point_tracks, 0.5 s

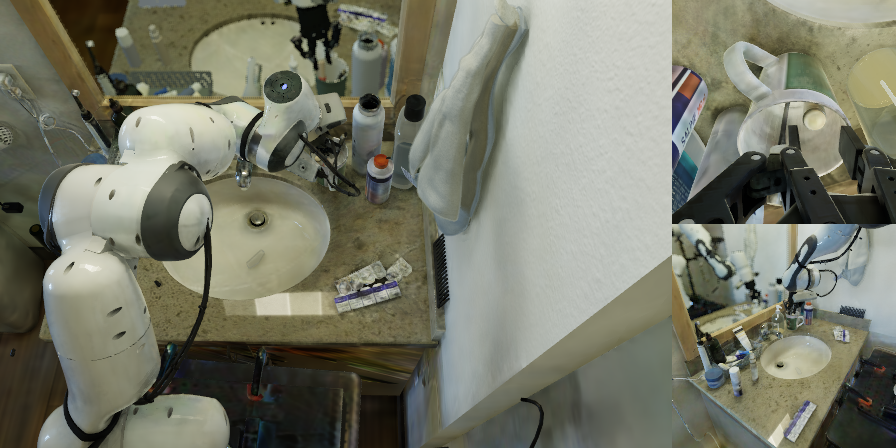R -39 -173 1285, 16 21 97, -87 -44 24, 34. Camera 1186, -1 -46 -89
0: (308.9, 132.1, 1.169)
1: (329.2, 155.5, 1.278)
2: (309.8, 146.2, 1.291)

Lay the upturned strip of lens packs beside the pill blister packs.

0: (307.8, 129.4, 1.156)
1: (328.5, 153.3, 1.265)
2: (308.8, 144.0, 1.278)
